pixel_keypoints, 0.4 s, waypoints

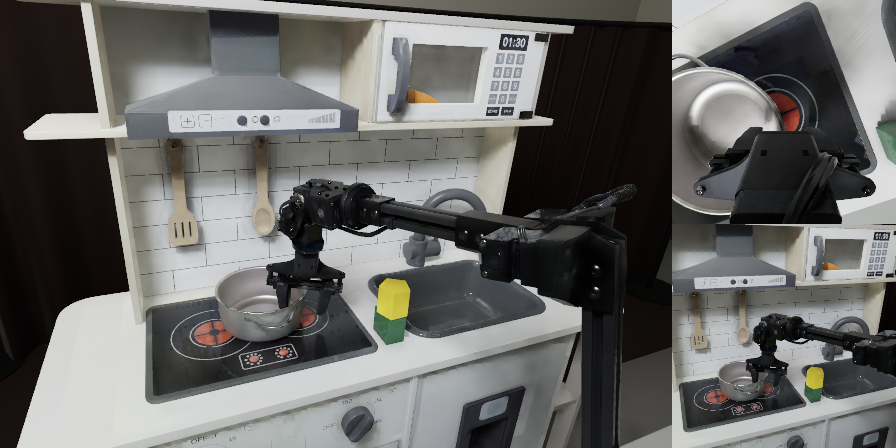R -44 103 578, -9 84 53, 99 11 0, 37. Camera 355, 4 -93 -38

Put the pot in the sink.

R474495496460607497475610497
